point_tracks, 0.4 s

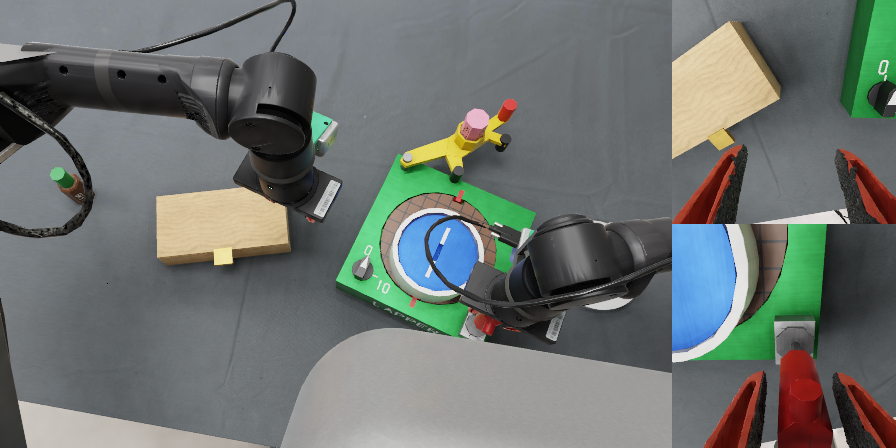R 189 114 655, -1 33 94, 90 42 -13, 38. L -55 -19 649, -1 32 95, 90 41 -13, 47. Camera 787, 0 -32 -95
0: (524.9, 298.0, 0.541)
1: (468.9, 307.1, 0.659)
2: (513.2, 328.0, 0.651)
10: (281.8, 166.4, 0.535)
11: (315.5, 219.7, 0.644)
12: (266.2, 196.9, 0.653)

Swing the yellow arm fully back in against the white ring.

0: (525.3, 297.7, 0.536)
1: (468.0, 306.5, 0.653)
2: (514.2, 328.3, 0.646)
10: (281.7, 166.6, 0.535)
11: (315.4, 219.9, 0.644)
12: (265.9, 197.0, 0.653)
